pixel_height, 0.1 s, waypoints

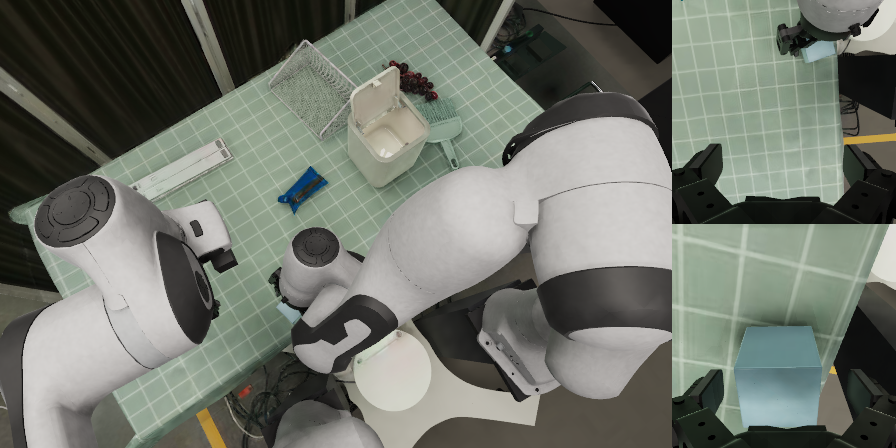R -92 923 70, -18 96 -20, 72 0 -69, 85. L -213 660 92, 2 100 -4, 46 -4 -89, 85. Camera 964, 0 96 27, 100 0 0

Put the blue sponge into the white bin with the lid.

R294307030501500499500
